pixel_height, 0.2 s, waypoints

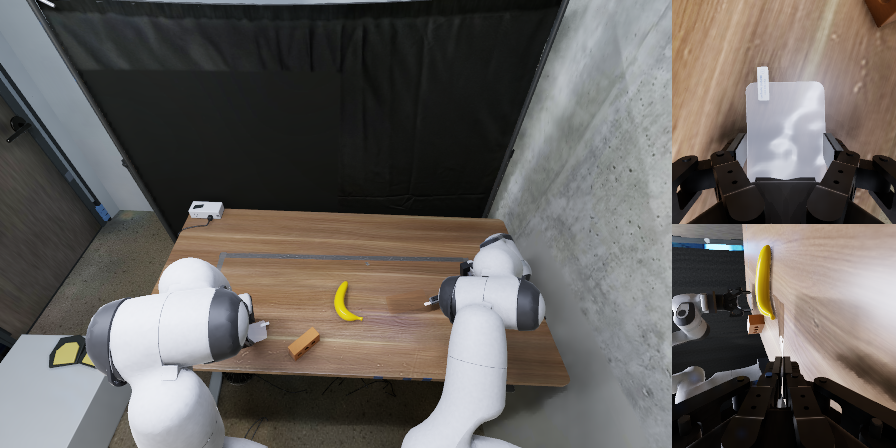R 373 1037 587, -93 30 -22, 30 95 3, 2. L -280 1077 476, 26 96 6, 29 -1 -96, 65. Camera 1103, 1 74 67, 100 -2 0

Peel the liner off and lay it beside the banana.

R435300050504501500498 L248334016501499501489
